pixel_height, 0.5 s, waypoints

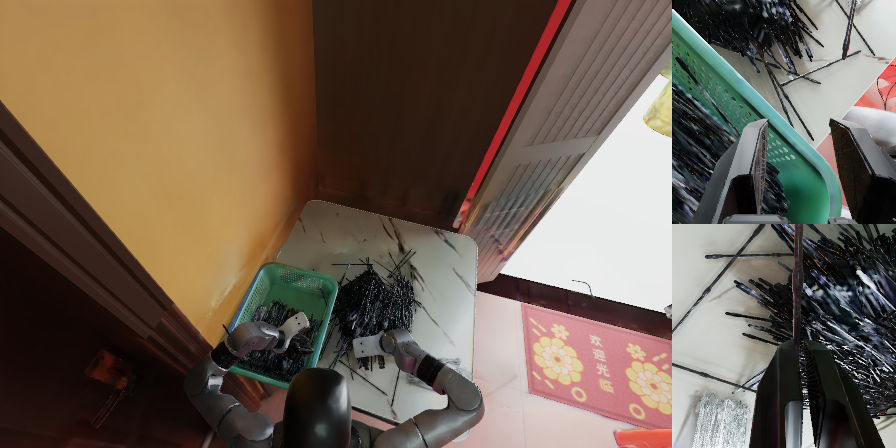R 122 940 314, -26 93 26, -15 -31 94, 4. L -63 917 308, 67 74 10, 43 -27 -86, 33. Camera 1102, 1 77 64, 100 -1 0

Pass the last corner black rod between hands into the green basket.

R374344166502500500496 L310346185499501500501
